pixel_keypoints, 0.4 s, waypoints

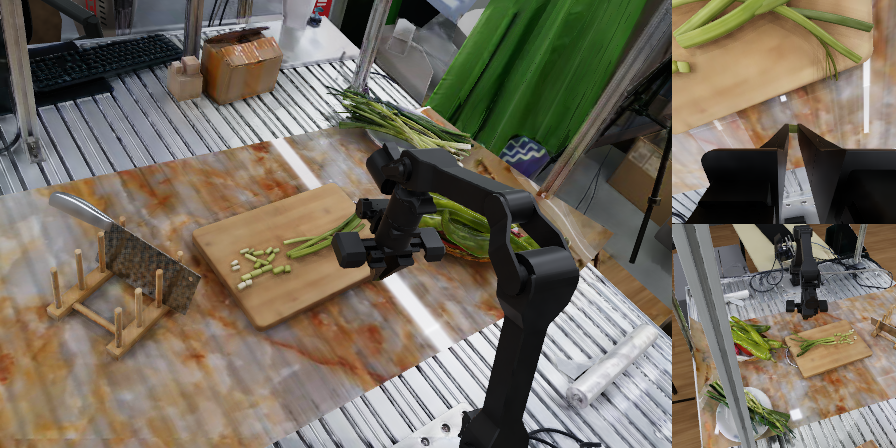R 72 88 989, -23 70 68, 93 -4 36, 8. Camera 804, 23 -68 -69

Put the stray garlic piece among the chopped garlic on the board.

R484467503464545500474539503
